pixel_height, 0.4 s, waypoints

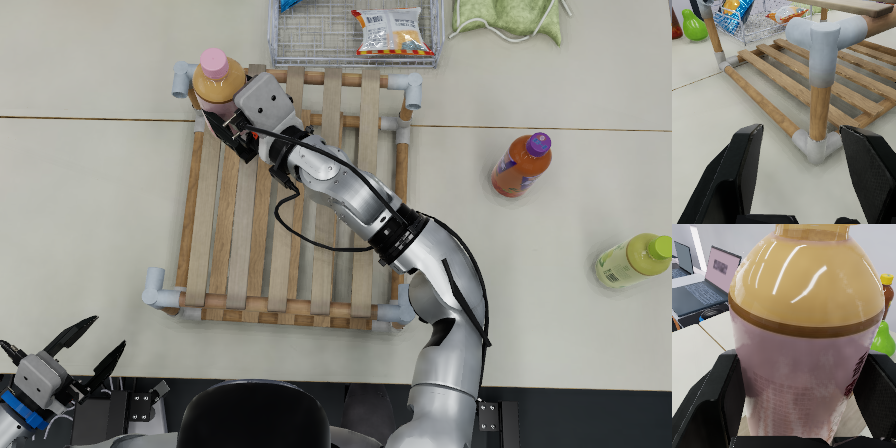R -134 699 352, -72 17 67, 68 2 73, 53. L -295 821 78, 61 22 76, 77 8 -63, 46. Camera 947, 0 96 26, 100 0 0

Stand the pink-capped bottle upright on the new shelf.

R221098247500499498493 L105335126500500500500
